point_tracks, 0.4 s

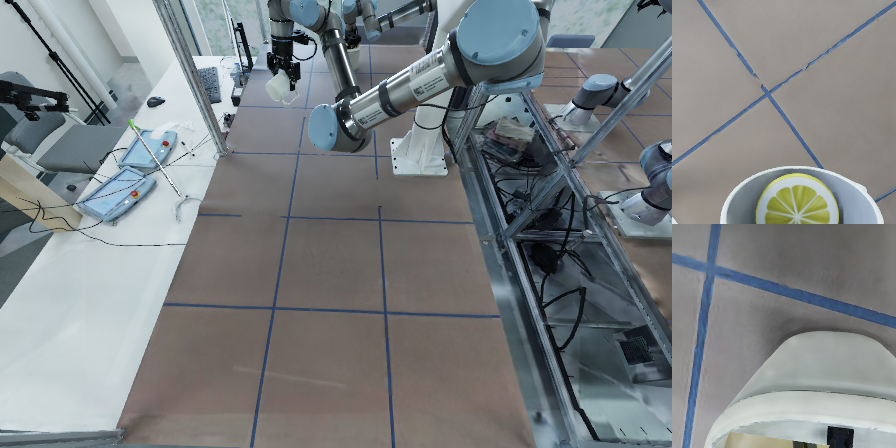R 103 -1136 1897, 11 29 95, -96 28 2, 4. L -197 -526 1100, -9 66 75, 79 50 -35, 81. Camera 1024, 0 -56 -83
0: (350.5, 34.8, 1.783)
1: (353.4, 50.9, 1.897)
2: (349.8, 52.0, 1.897)
10: (282.8, 51.4, 1.010)
11: (294.2, 90.7, 1.082)
12: (274.9, 81.8, 1.117)

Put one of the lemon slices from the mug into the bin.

0: (350.4, 35.2, 1.784)
1: (353.0, 51.3, 1.898)
2: (349.8, 52.3, 1.899)
10: (282.8, 51.4, 1.010)
11: (292.8, 90.0, 1.084)
12: (276.2, 82.4, 1.114)
